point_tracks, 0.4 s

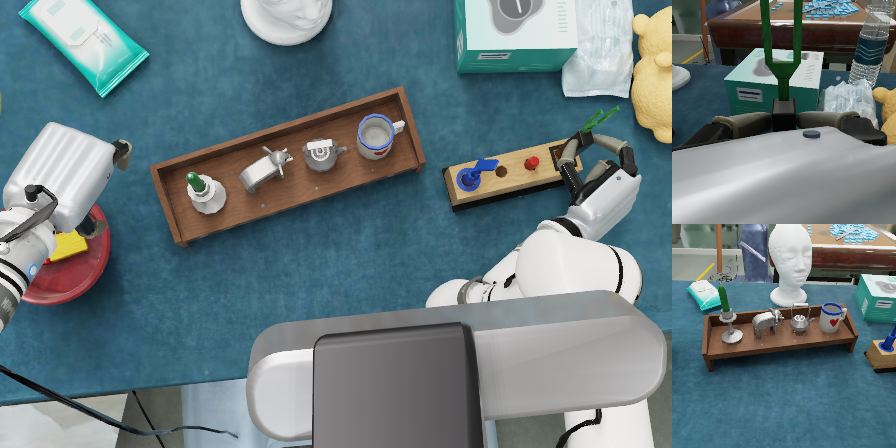R 333 -112 988, -23 -91 35, 97 -23 5, 17, tips -6 78 129, -6 121 135, -13 89 82, -31 89 77, -50 95 73. L -258 -35 842, 10 18 98, 31 -94 14, 61, tips -6 53 131, -6 134 139, 6 83 82, 24 84 76, 43 90 74. Camera 1111, 0 -15 -99
0: (616.6, 221.8, 0.946)
1: (571.0, 143.7, 0.987)
2: (597.1, 137.6, 0.989)
3: (-0.006, 0.078, 0.129)
4: (-0.006, 0.121, 0.135)
5: (-0.013, 0.089, 0.082)
6: (-0.031, 0.089, 0.077)
7: (-0.050, 0.095, 0.073)
10: (61.8, 166.2, 0.725)
11: (123.1, 160.0, 0.848)
12: (97.9, 226.6, 0.836)
13: (-0.006, 0.053, 0.131)
14: (-0.006, 0.134, 0.139)
15: (0.006, 0.083, 0.082)
16: (0.024, 0.084, 0.076)
17: (0.043, 0.090, 0.074)

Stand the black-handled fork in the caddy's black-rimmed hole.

0: (614.9, 223.3, 0.953)
1: (575.6, 144.2, 0.994)
2: (589.8, 140.9, 0.995)
10: (61.7, 166.2, 0.725)
11: (124.0, 157.5, 0.848)
12: (96.8, 229.2, 0.836)
